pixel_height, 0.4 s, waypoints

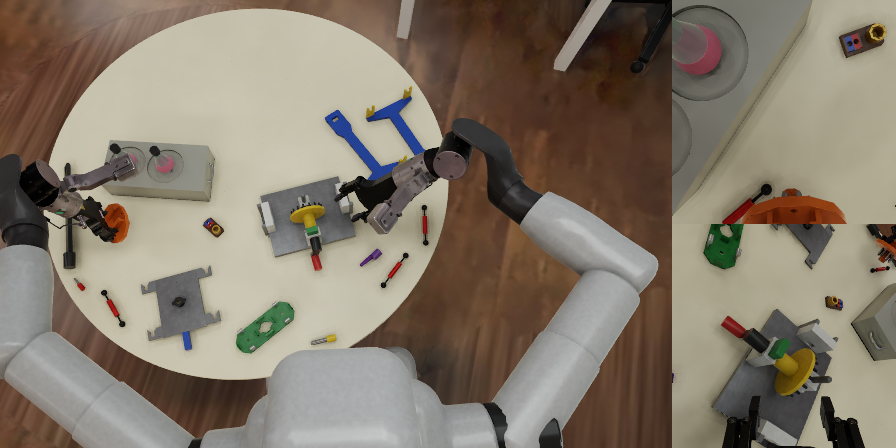R 13 991 387, -72 69 -12, -61 -54 58, 51. L -533 1077 385, 11 99 7, 51 1 -86, 40. Camera 1176, -2 94 33, 100 2 0

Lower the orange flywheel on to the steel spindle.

R350206185500500500501 L137202122506545513460
